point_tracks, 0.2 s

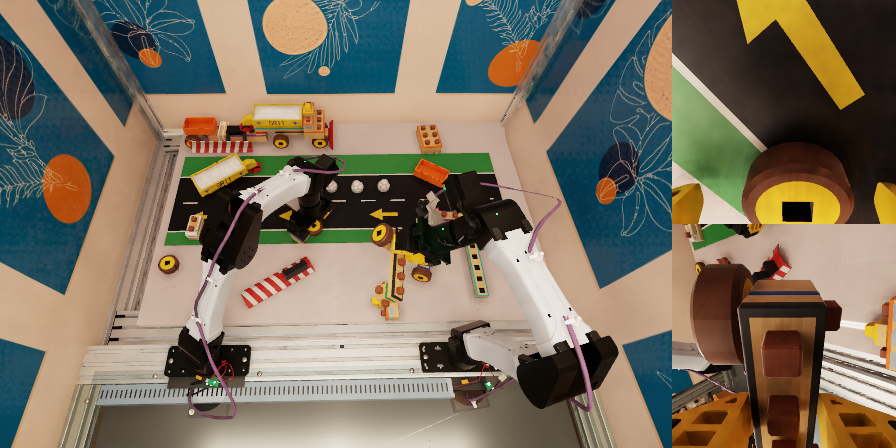R 140 59 792, -69 31 66, 71 45 54, 31. L -67 7 1059, 1 51 86, 59 -69 41, 84. Camera 943, 0 -50 -87
0: (451.5, 235.6, 0.714)
1: (393.9, 246.7, 0.778)
2: (408.6, 256.4, 0.806)
10: (309.6, 202.7, 0.956)
11: (323.5, 213.8, 1.080)
12: (301.0, 239.3, 1.037)

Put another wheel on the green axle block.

0: (451.5, 235.5, 0.714)
1: (398.5, 249.8, 0.787)
2: (404.2, 253.6, 0.798)
10: (310.3, 202.4, 0.957)
11: (324.7, 213.3, 1.082)
12: (301.9, 239.0, 1.039)
